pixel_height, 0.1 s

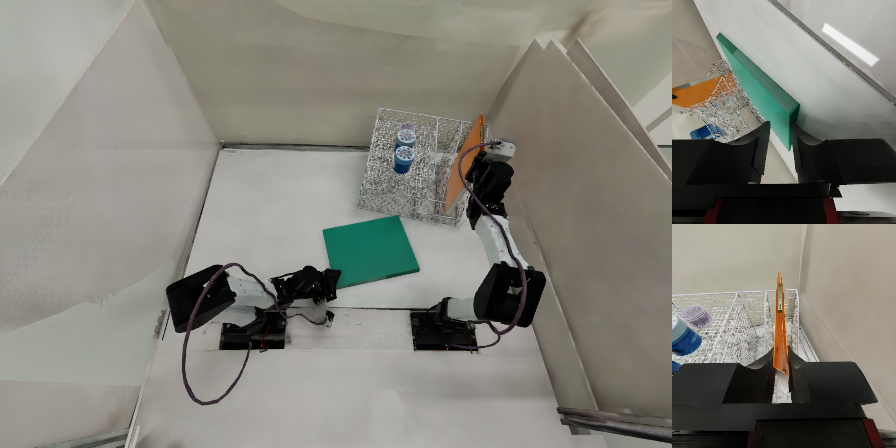R 459 678 612, 26 7 96, 97 0 -26, 14. L 6 940 315, 75 61 25, -59 79 -14, 31. Camera 966, 1 87 49, 100 -1 0

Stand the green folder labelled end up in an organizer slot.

R477162282498500501526 L335277026500500500469
